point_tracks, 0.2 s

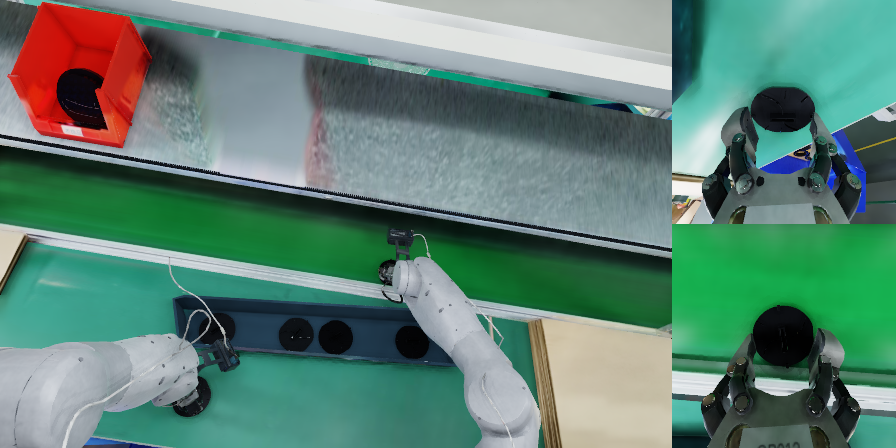R 165 138 1161, -7 4 100, 99 11 7, 75. L -322 378 907, -12 53 84, 55 74 -39, 75. Camera 1016, 11 -53 -84
0: (404.0, 276.0, 1.041)
1: (377.4, 270.7, 1.158)
2: (410.3, 274.1, 1.164)
10: (180.1, 383.4, 0.806)
11: (200.1, 413.9, 0.888)
12: (182.3, 375.6, 0.925)

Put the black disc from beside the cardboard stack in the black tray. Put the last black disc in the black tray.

0: (407.8, 270.2, 1.013)
1: (382.6, 265.4, 1.130)
2: (411.6, 268.4, 1.136)
10: (177.4, 380.9, 0.787)
11: (196.8, 409.5, 0.872)
12: (181.0, 375.7, 0.904)
